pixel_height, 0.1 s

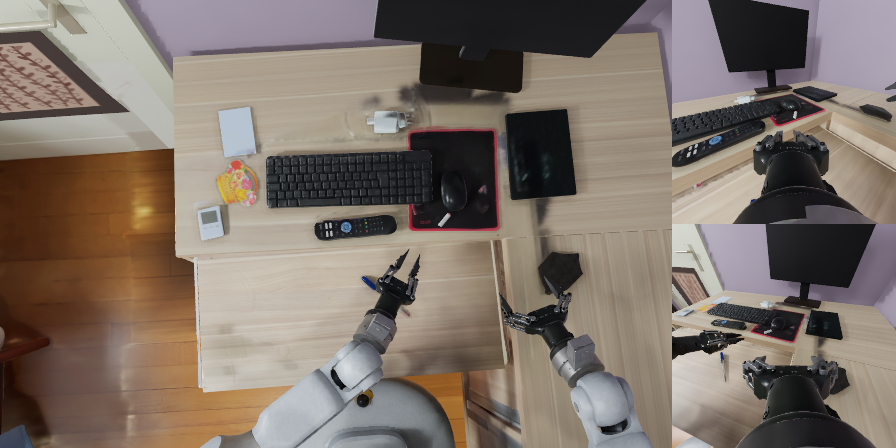R 397 1327 74, -27 61 75, 94 0 34, 102. L 174 1401 145, 44 38 81, 88 2 -48, 26. Camera 1509, 0 99 15, 100 0 0

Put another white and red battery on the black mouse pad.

L399260091504491498511
